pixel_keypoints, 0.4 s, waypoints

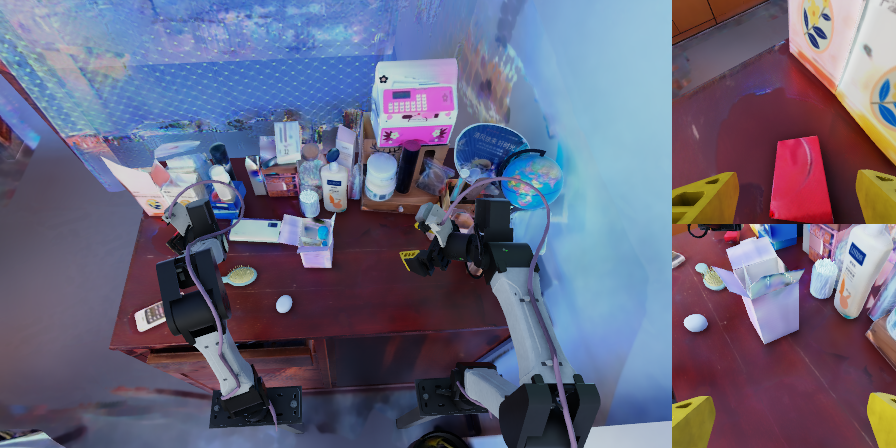R 169 37 834, -74 -8 66, 49 -74 45, 79. L -423 22 1052, -70 -10 71, 55 -72 43, 62. Camera 974, -1 -51 -86

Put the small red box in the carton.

R629535500566553498586498502 L373532543364508539344539540
